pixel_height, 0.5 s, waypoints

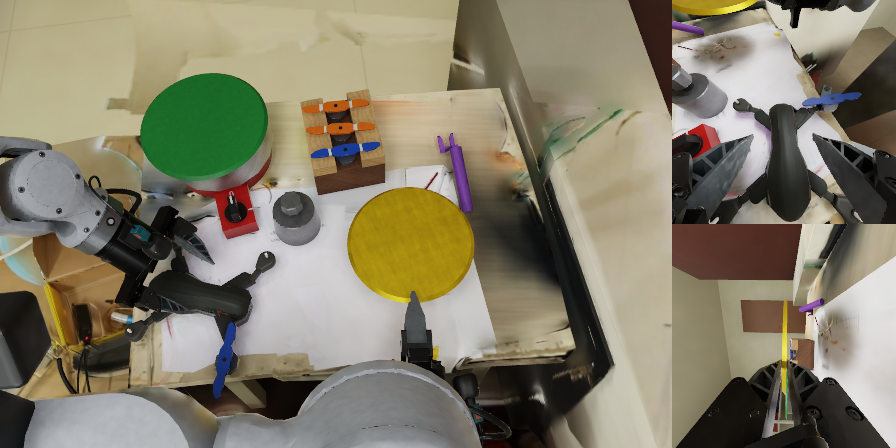R 43 773 262, 1 -1 100, 1 100 1, 5. L -253 814 306, 56 81 -18, -30 0 -95, 73. Camera 876, -6 90 43, 100 7 0

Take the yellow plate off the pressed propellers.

R438379032499509500495 L195287061500500500501
